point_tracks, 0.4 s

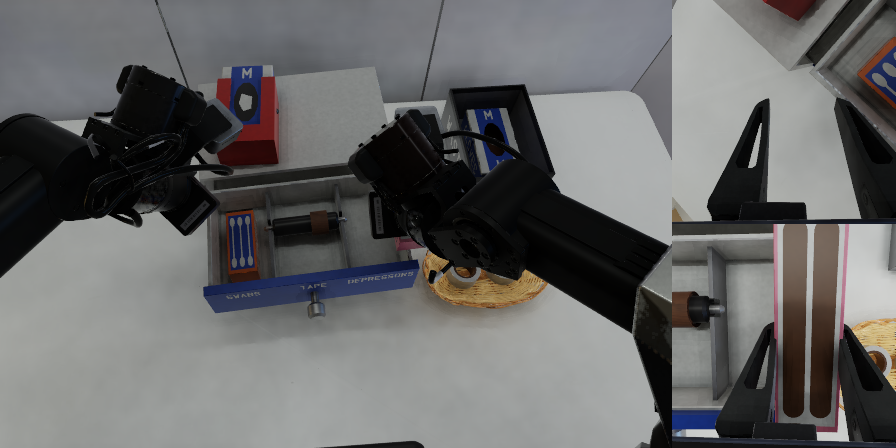R 84 -25 594, -6 -14 99, 99 -11 5, 36. L -178 -45 600, 3 -5 100, 71 71 1, 43. Camera 686, 0 -47 -88
0: (431.8, 215.6, 0.476)
1: (383.4, 205.3, 0.593)
2: (429.5, 200.5, 0.595)
10: (148.3, 183.3, 0.480)
11: (207.2, 205.0, 0.600)
12: (170.4, 168.4, 0.600)

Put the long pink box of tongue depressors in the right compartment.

0: (410.2, 220.6, 0.473)
1: (369.3, 207.8, 0.590)
2: (406.2, 203.6, 0.592)
10: (139.1, 178.6, 0.483)
11: (199.6, 202.0, 0.603)
12: (168.2, 162.0, 0.602)
